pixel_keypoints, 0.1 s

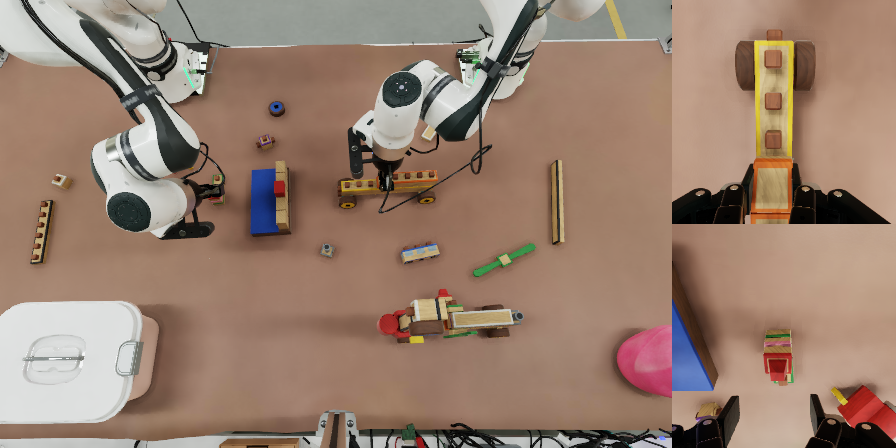R -346 -92 921, -1 -21 98, -100 8 1, 63. L 126 -116 942, 3 35 94, -5 -94 35, 32. Camera 933, -2 -35 -94

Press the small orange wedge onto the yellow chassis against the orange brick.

R352457500387446500354450500 L551402497546432492546441503
